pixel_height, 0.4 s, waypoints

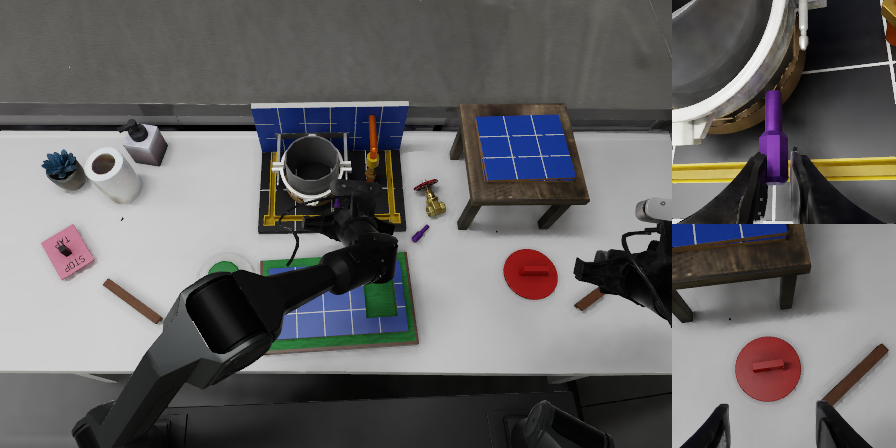R 359 567 207, 9 80 59, 99 0 -14, 37. L 5 793 386, -24 71 66, 96 29 4, 12. Camera 849, 0 91 42, 100 0 0

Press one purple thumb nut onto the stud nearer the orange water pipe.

R620261283500500500501 L347209074504504497488
